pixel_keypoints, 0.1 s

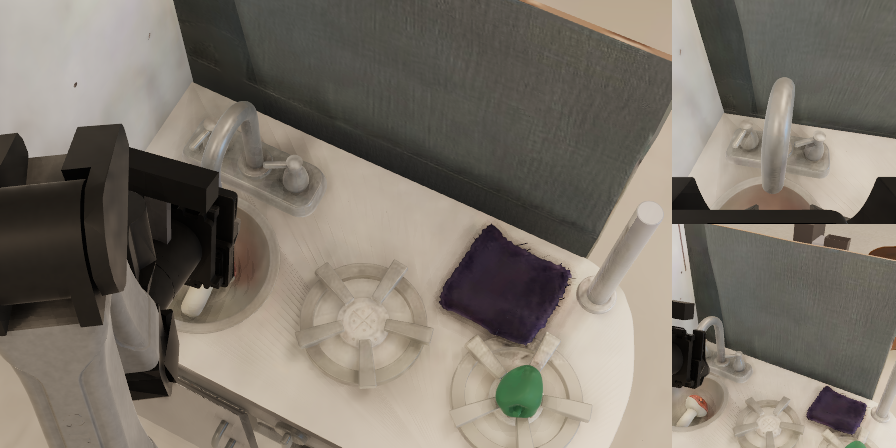R -121 0 975, 31 -58 76, 95 27 -18, 44. Camera 971, 0 -42 -91

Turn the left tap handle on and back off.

R284629502322487493374519494
